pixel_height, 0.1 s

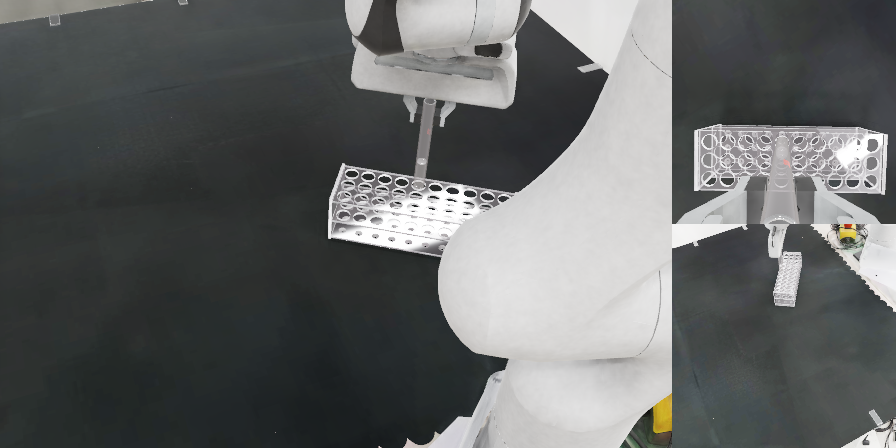R 131 543 759, 0 100 0, 98 0 -22, 15. Camera 734, 2 70 71, 100 -2 0

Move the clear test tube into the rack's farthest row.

R426129169500501500494
